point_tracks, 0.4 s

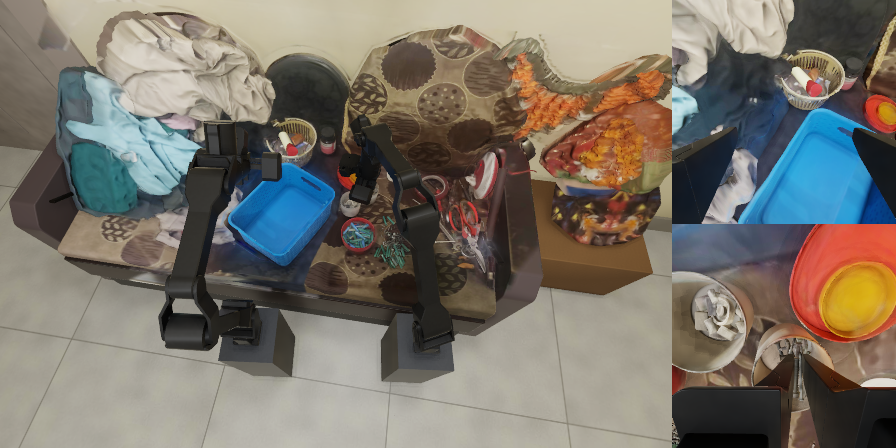R 94 -116 1091, -1 40 92, 33 -87 38, 5. L -211 -155 858, 4 -35 93, 100 6 -2, 86. Camera 966, -1 -47 -88
0: (370.6, 164.4, 0.981)
1: (365.5, 189.4, 1.086)
2: (367.9, 182.7, 1.096)
10: (232.3, 170.1, 0.746)
11: (269.9, 160.8, 0.857)
12: (226.1, 158.3, 0.860)

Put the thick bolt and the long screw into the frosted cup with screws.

0: (370.5, 165.1, 0.983)
1: (364.7, 192.0, 1.086)
2: (368.6, 181.2, 1.101)
10: (232.3, 170.1, 0.746)
11: (269.9, 160.7, 0.857)
12: (226.1, 158.2, 0.859)
